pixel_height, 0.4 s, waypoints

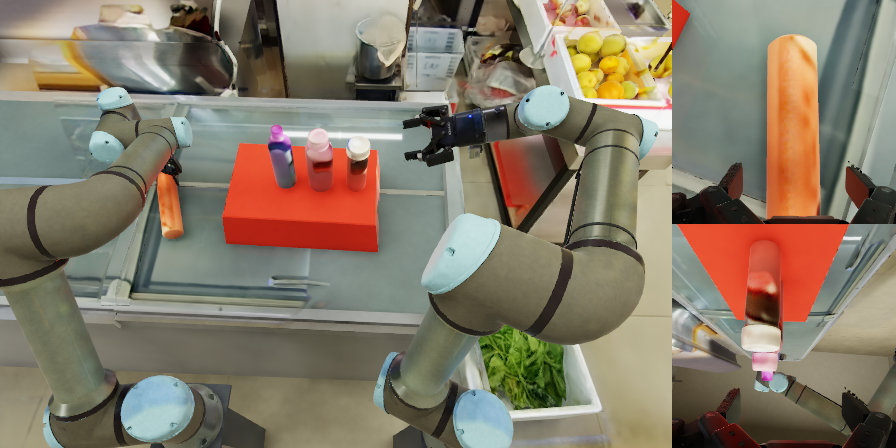R 153 680 647, -94 33 7, -5 7 -100, 88. L -536 978 742, 5 99 -13, -96 1 -29, 87. Camera 1056, 0 85 53, 100 0 0

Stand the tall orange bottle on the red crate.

R404141376 L169201022499499500501
